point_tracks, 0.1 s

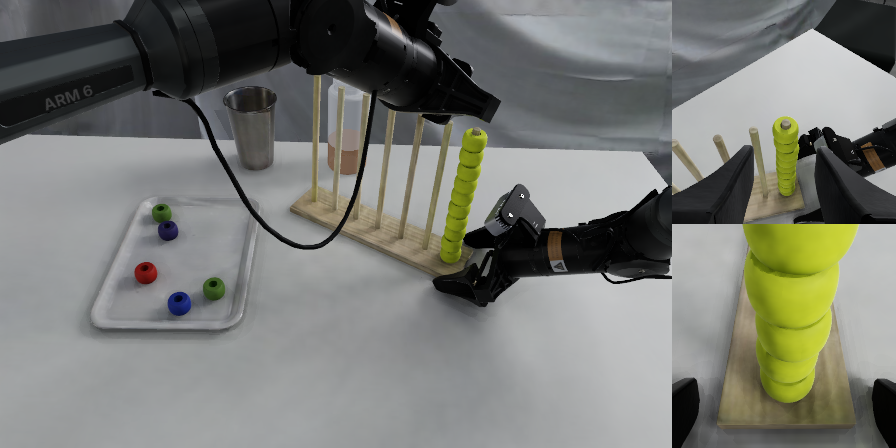R 173 51 698, -70 13 70, 54 -54 65, 98. L 108 -129 490, 60 3 80, 69 49 -53, 36. Camera 513, 2 -74 -67
0: (543.5, 252.7, 0.614)
1: (441.9, 286.6, 0.659)
2: (473.8, 237.0, 0.736)
10: (382.0, 57.5, 0.393)
11: (468.8, 103.9, 0.475)
12: (422.9, 84.0, 0.504)

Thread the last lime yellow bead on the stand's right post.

0: (555.5, 251.5, 0.602)
1: (451.0, 286.3, 0.647)
2: (482.7, 235.5, 0.724)
10: (379.5, 63.0, 0.396)
11: (465.2, 111.7, 0.478)
12: (418.6, 90.9, 0.508)
